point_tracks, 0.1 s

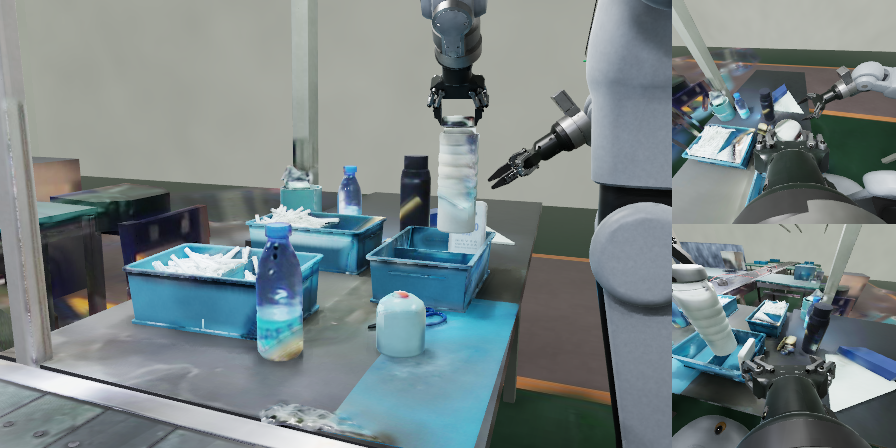R 344 -89 1359, -80 54 27, 17 -22 96, 102. L 233 -195 1152, 19 49 85, 97 5 -25, 62. Camera 352, 0 -98 -20
0: (537.0, 153.7, 1.327)
1: (491.5, 188.6, 1.300)
2: (487.5, 179.9, 1.417)
10: (457.2, 78.0, 1.050)
11: (480.8, 121.8, 1.142)
12: (436.7, 121.4, 1.163)

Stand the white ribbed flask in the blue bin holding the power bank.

10: (458.5, 96.3, 1.059)
11: (470.5, 137.7, 1.157)
12: (448.7, 137.3, 1.167)
